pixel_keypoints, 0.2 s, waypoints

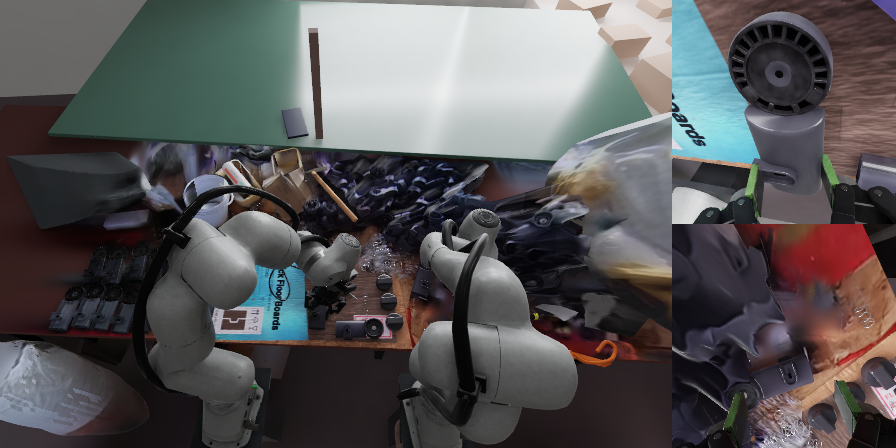R 377 173 1190, 1 55 84, -51 72 -47, 81. L -60 312 1246, -30 77 56, 95 22 20, 55. Camera 1260, -1 -55 -83

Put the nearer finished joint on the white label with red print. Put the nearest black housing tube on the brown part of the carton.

R660575489654585486641615494 L493601507488637504478634511
